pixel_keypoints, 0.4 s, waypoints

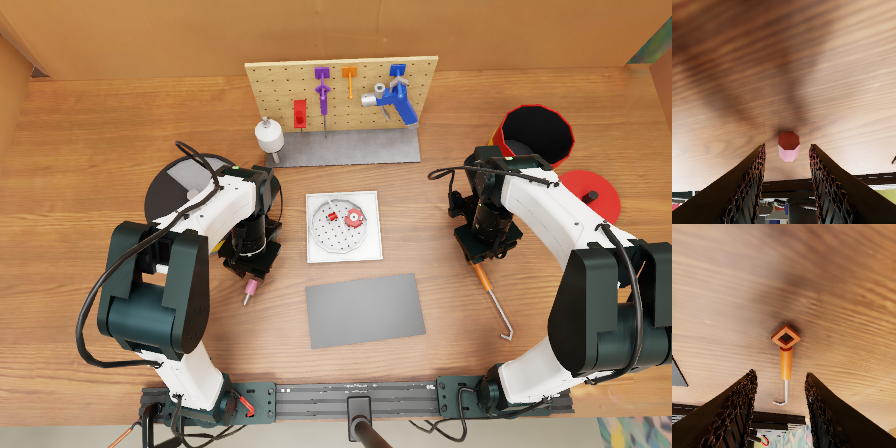R 285 63 762, 15 54 83, 92 -38 8, 41. L -171 105 782, -11 68 73, 95 29 -12, 37. Camera 801, -1 -34 -94

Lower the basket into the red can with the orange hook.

R657499506635562497660546498 L413532516428595511405584510
